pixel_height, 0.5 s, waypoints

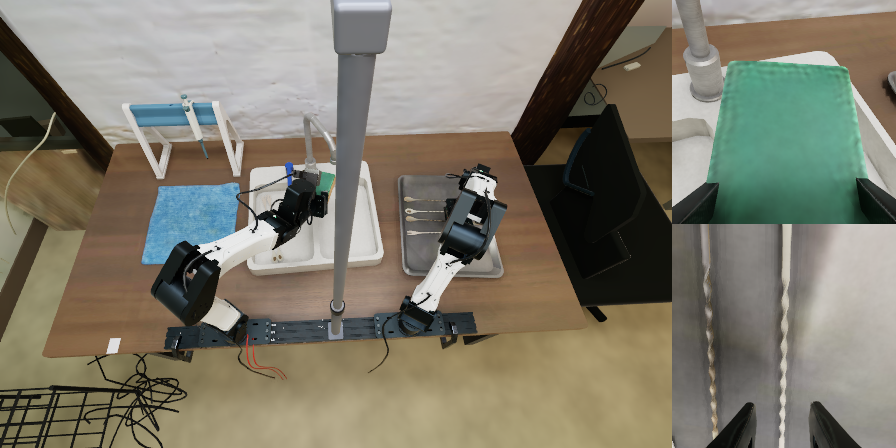R 387 944 506, -1 100 -1, 3 -1 -100, 29. L -45 806 543, 33 51 80, 94 -16 -29, 57. Camera 999, 1 88 48, 100 -1 0

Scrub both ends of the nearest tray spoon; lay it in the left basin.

R448229029500500500501 L318193192500499500460
